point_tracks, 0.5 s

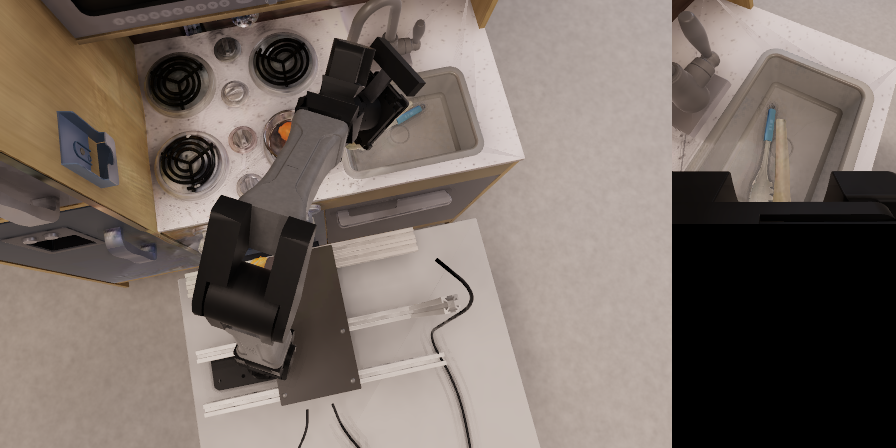R 66 -166 823, 53 -22 82, 61 77 -19, 19. Camera 901, 0 -22 -98
0: (337.5, 132.4, 0.725)
1: (366.9, 120.2, 0.827)
2: (380.9, 136.4, 0.820)

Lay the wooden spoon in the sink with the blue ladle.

0: (374.9, 123.2, 0.824)
1: (406.2, 119.9, 0.919)
2: (411.0, 128.6, 0.916)
